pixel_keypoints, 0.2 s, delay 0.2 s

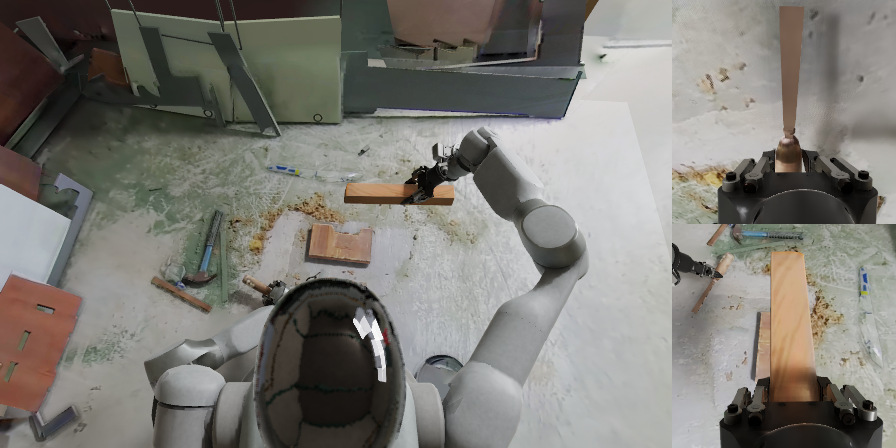R 195 -82 1308, -52 34 79, 5 -91 42, 44. L -231 222 1494, -41 1 91, -50 83 -23, 29. Camera 1506, 2 -42 -91

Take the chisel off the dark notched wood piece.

R594433500567463507566454493 L439614516428610517431602513
